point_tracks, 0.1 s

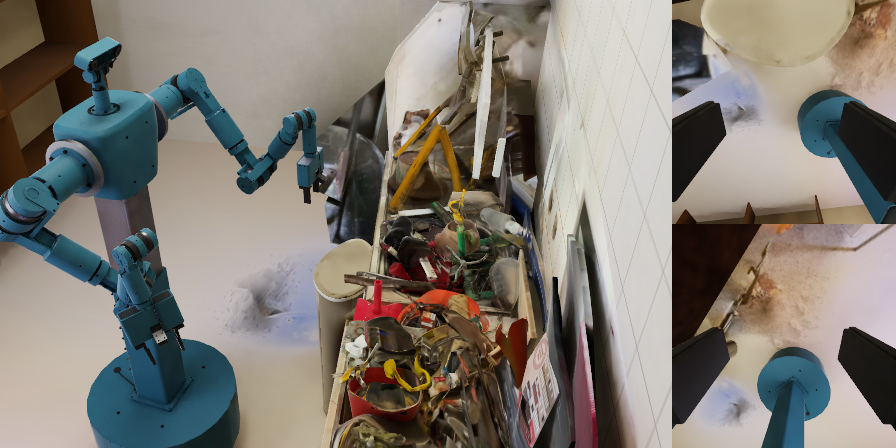R -439 332 1767, 24 85 47, -86 41 -31, 72. L -85 -104 2389, 1 83 55, -34 52 -78, 72. Base. Head 0 21. Camera 1366, 0 -83 -56
0: (149.9, 315.6, 1.711)
1: (183.3, 343.7, 1.781)
2: (150.2, 360.4, 1.752)
10: (310.5, 164.1, 2.323)
11: (306.8, 200.8, 2.353)
12: (316.5, 188.0, 2.425)
base: (0.000, 0.000, 0.000)
head: (0.000, 0.362)

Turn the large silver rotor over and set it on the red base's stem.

0: (149.0, 311.7, 1.704)
1: (182.5, 340.2, 1.774)
2: (149.3, 356.8, 1.746)
10: (310.2, 161.2, 2.316)
11: (306.3, 198.0, 2.346)
12: (316.0, 185.3, 2.418)
